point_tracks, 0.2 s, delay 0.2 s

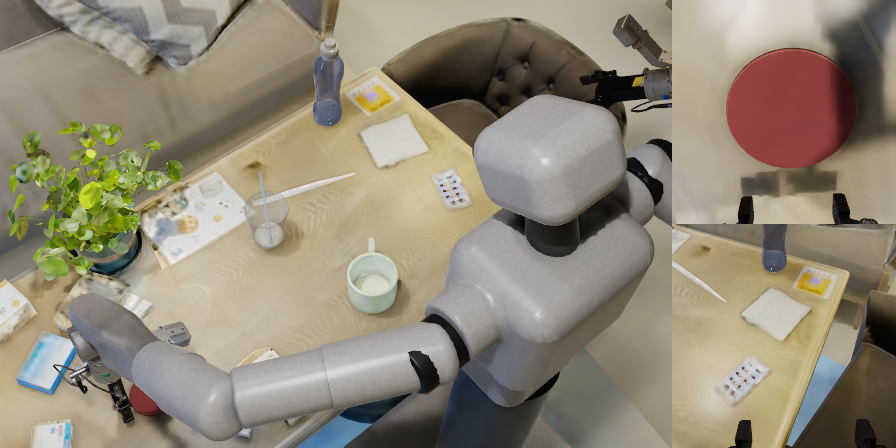R 472 -251 1631, -73 0 69, 46 -74 49, 70. L -401 331 1570, -6 59 80, 55 69 -46, 56. Camera 1521, 0 -56 -83
0: (642.2, 86.4, 1.548)
1: (573.7, 109.1, 1.609)
2: (588.9, 78.1, 1.653)
10: (109.7, 373.6, 1.473)
11: (128.5, 419.1, 1.552)
12: (110.7, 386.6, 1.588)

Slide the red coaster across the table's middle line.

10: (111.3, 375.6, 1.480)
11: (130.3, 421.1, 1.559)
12: (112.3, 388.4, 1.595)
